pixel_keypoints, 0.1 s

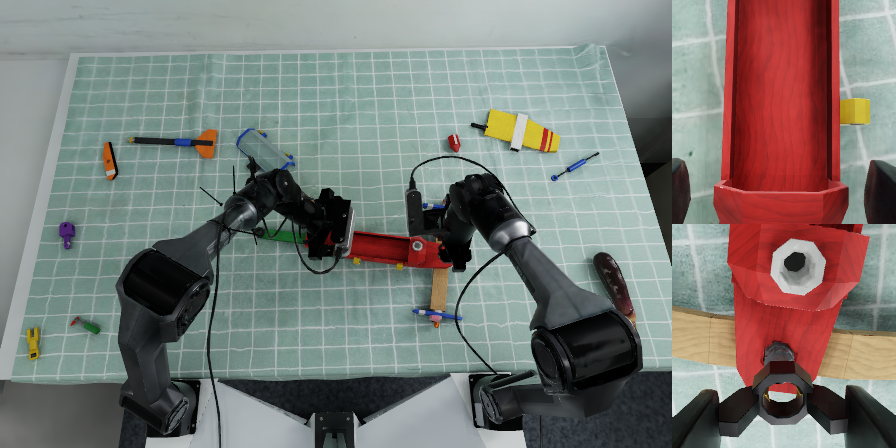R 215 42 870, 4 38 92, 0 -93 38, 51. L 10 28 921, 53 40 75, -17 91 -37, 74. Camera 928, 0 -36 -93

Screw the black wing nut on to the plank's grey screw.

R623497500612553503608511498 L473487513502557510511490511
